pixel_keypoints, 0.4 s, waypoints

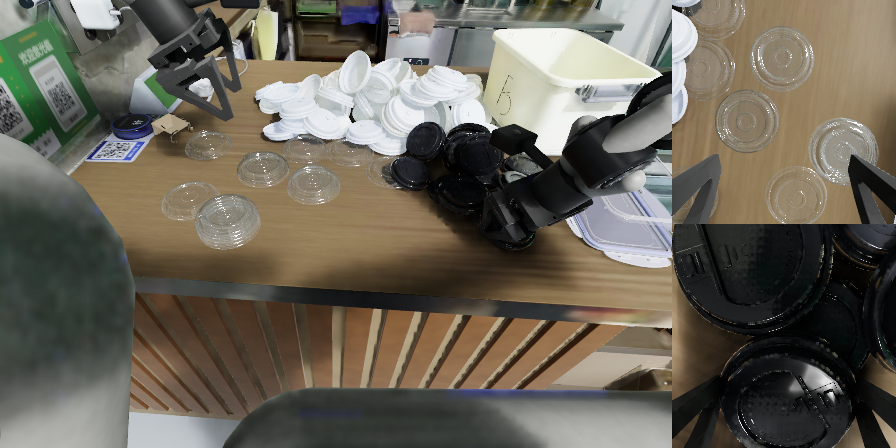R 257 -2 499, -17 41 90, 90 -31 31, 81. L -146 -173 453, 42 61 67, 8 72 -69, 82. Base. Camera 373, 1 -70 -72

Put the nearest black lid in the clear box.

R746411451653499459701469460 L313195506374357496391307493 B500500500
